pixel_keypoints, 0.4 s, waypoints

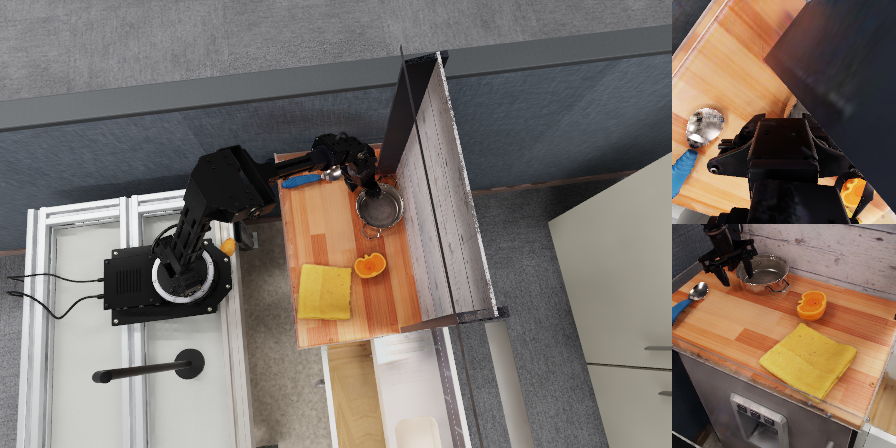R 55 -69 909, 15 38 91, 75 55 -35, 37. Camera 887, 0 -27 -96

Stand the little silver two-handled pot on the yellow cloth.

R522410501518444500537464502
